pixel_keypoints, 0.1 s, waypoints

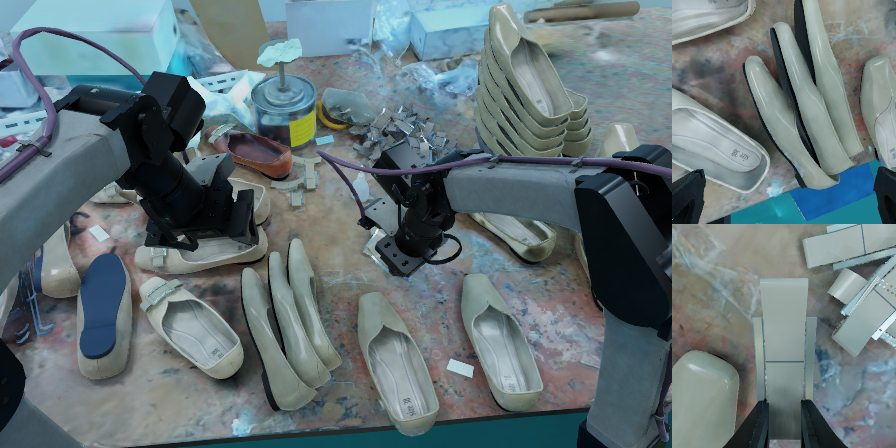R 105 71 800, -14 52 84, 74 -51 44, 15. L -156 22 652, 29 51 81, 96 -10 -28, 89. Camera 728, 0 -64 -77

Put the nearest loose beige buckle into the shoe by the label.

R618534433588596445602584439 L337451500424519500350530501
